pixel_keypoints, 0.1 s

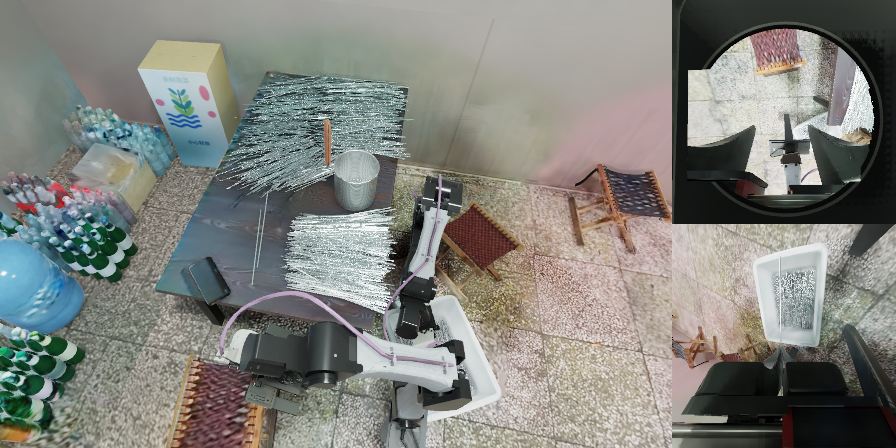R 277 315 1148, 41 73 54, -91 35 22, 1. L -99 304 748, -47 40 79, 22 -81 54, 87. Camera 1594, 0 -57 -82

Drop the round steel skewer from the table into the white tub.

R588628564604659556601661555 L476720500458686502443774498
